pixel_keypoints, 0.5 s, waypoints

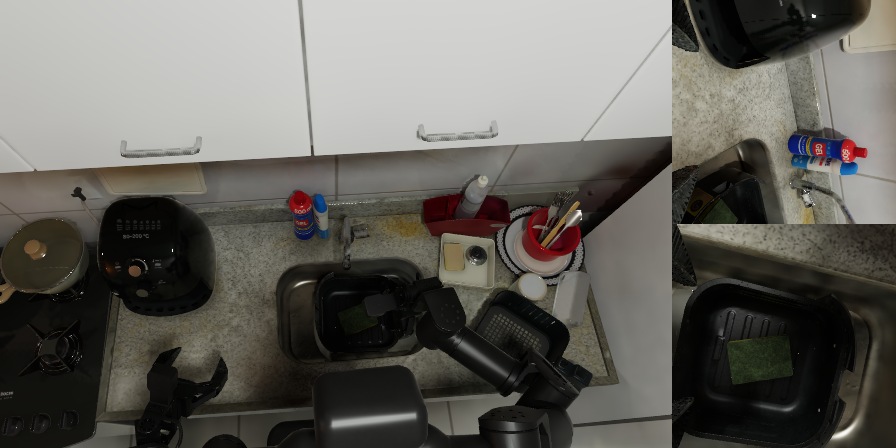R 141 251 1354, -24 38 89, -24 -91 33, 95. L -303 286 1125, 18 -48 86, 97 21 -9, 95. Camera 1377, 0 -42 -91

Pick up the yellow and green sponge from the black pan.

R543612600540655592526603592
